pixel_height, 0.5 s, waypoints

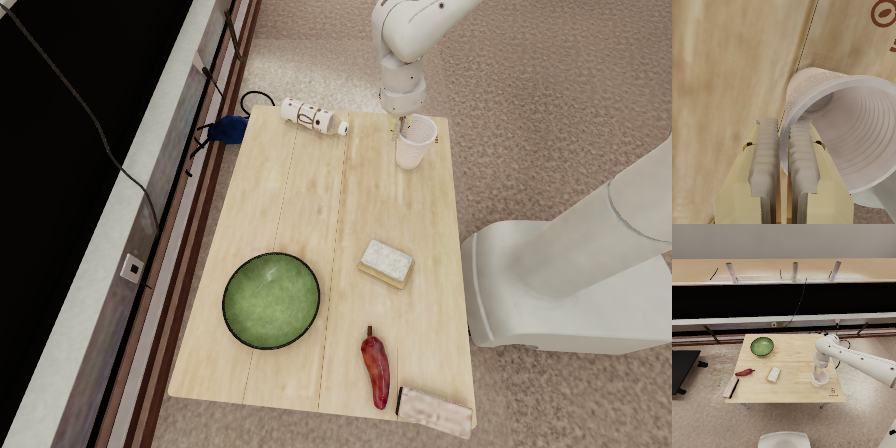R 155 594 554, 10 99 2, 98 -10 18, 9. Camera 703, 0 89 46, 100 0 0

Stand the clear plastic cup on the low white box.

R401123158500500500496
